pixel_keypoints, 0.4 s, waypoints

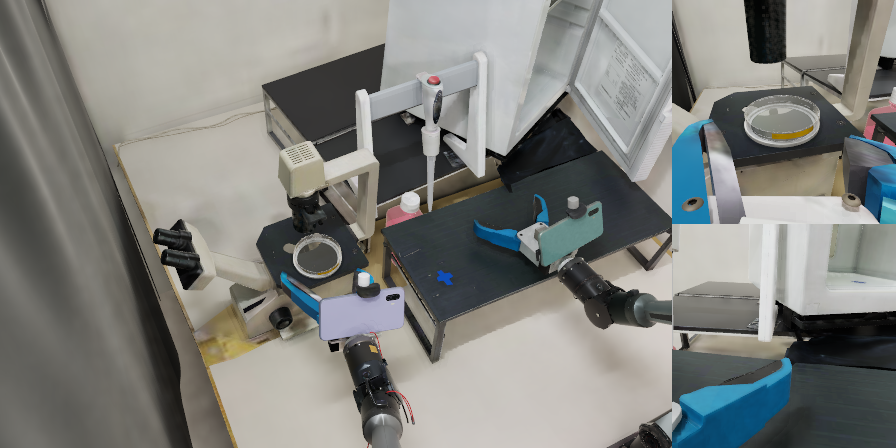R 351 -23 1346, -44 -65 62, 89 -37 25, 127. L -16 109 1222, -24 -62 75, 97 -18 16, 113. Camera 1214, 0 -64 -77

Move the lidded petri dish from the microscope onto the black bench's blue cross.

L499612537516539533453557535
